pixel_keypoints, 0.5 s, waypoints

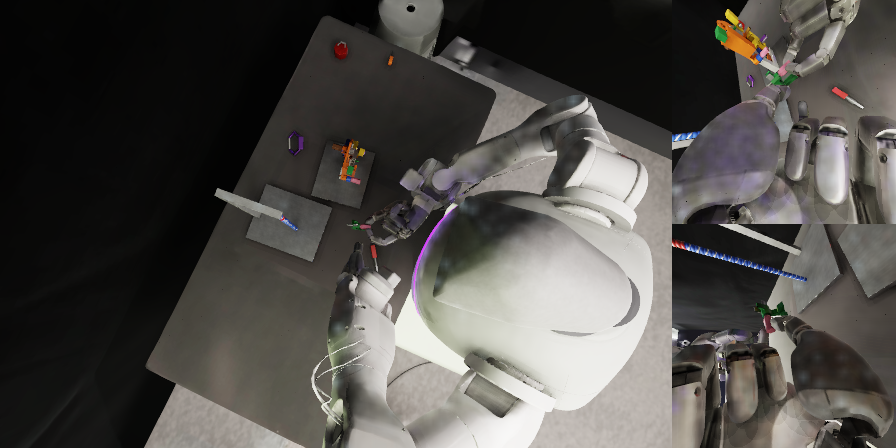R 81 8 935, -99 9 8, -3 -79 61, 11, tips -47 -78 195, -45 -94 194, -29 -70 100, -9 -76 95, 8 -85 85. L 59 64 914, 30 -71 64, -8 64 76, 22, tips -45 81 193, -43 110 192, -23 78 97, -4 79 90, 17 85 83. Camera 1089, 0 -9 -100

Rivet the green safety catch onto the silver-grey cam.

R585488493537495501537487494 L510597500522546503524530497t500501500i500499500m500500500
